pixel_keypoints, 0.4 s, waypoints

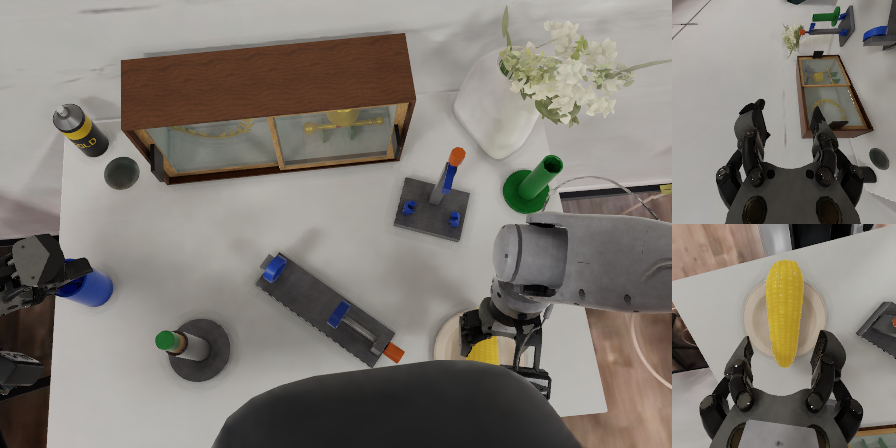R 243 194 886, -4 64 77, -100 -9 2, 85. L -328 46 690, 91 -41 12, 0 29 96, 60. Camera 975, 0 -28 -96

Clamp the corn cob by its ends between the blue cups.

R665645536676705532615695532 L145617500251566503220543497
